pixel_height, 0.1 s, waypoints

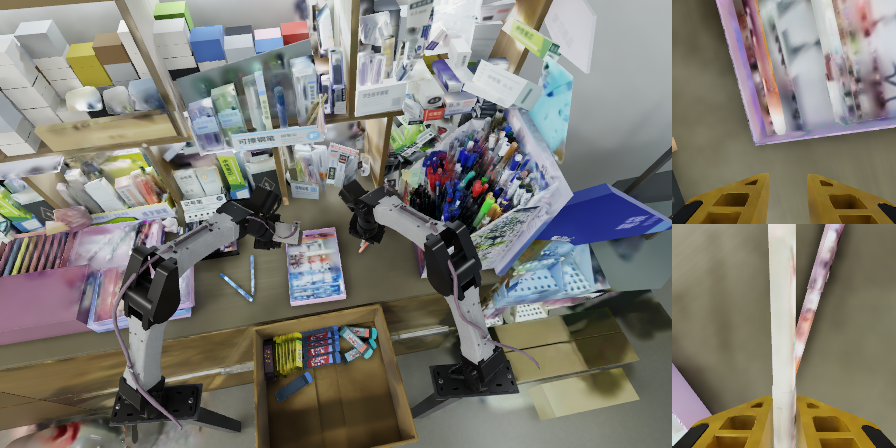R 85 930 568, 2 97 23, 92 7 -39, 9. L -174 909 552, 28 91 31, -11 35 -93, 19. Camera 997, -1 83 55, 100 1 0

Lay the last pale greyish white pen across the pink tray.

R354234094503439497494 L252251101498537514499
